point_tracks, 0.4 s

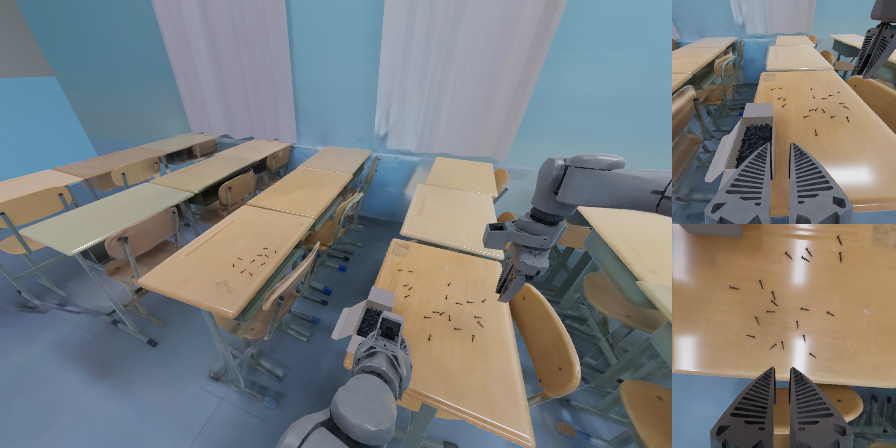R 446 187 660, 0 83 55, 33 -52 79, 22. L 130 265 579, 32 11 94, 91 22 -34, 27. Base. Head 0 33. Camera 633, 0 -84 -55
0: (520.9, 260.2, 0.594)
1: (504.0, 299.9, 0.644)
2: (500.9, 288.3, 0.677)
10: (384.3, 357.0, 0.467)
11: (401.4, 340.4, 0.571)
12: (381.5, 332.8, 0.587)
base: (0.000, 0.000, 0.000)
head: (0.000, 0.574)

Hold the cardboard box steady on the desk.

0: (520.9, 260.2, 0.594)
1: (504.0, 299.8, 0.643)
2: (500.9, 288.3, 0.676)
10: (384.4, 357.0, 0.467)
11: (401.4, 340.4, 0.571)
12: (381.3, 332.8, 0.587)
base: (0.021, -0.001, 0.020)
